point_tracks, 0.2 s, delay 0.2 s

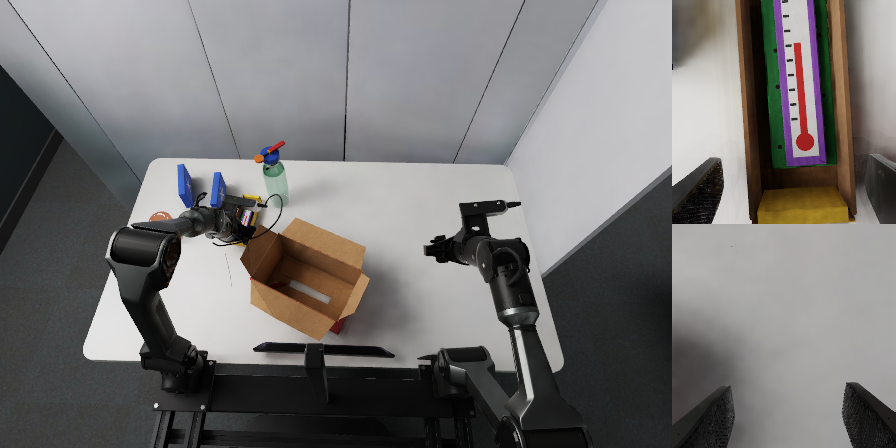R 256 45 810, -2 -3 100, 100 -5 2, 59. L -287 32 1087, 4 19 98, 99 14 -7, 78. Camera 978, 0 -51 -86
0: (475.8, 250.3, 0.690)
1: (435.9, 245.7, 0.809)
2: (472.3, 243.7, 0.810)
10: (223.2, 227.5, 0.969)
11: (253.5, 237.4, 1.083)
12: (220.9, 232.7, 1.090)

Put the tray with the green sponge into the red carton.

0: (475.8, 249.6, 0.689)
1: (435.4, 244.2, 0.808)
2: (472.1, 242.4, 0.810)
10: (223.2, 227.1, 0.969)
11: (251.7, 237.2, 1.083)
12: (222.7, 232.9, 1.090)
